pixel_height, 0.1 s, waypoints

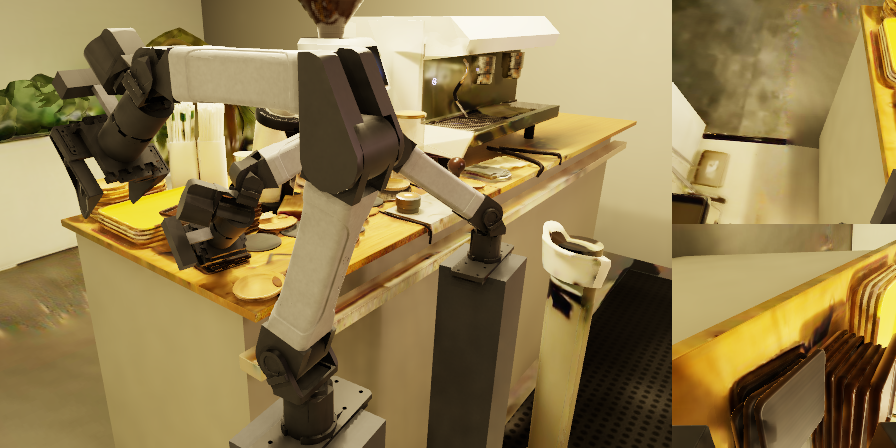R -225 428 1010, -49 63 60, -41 -78 48, 33. L -320 248 735, -63 64 44, 56 0 83, 74. Camera 481, 0 36 93, 100 0 0

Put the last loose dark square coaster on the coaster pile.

R227242062499499500510 L112204233
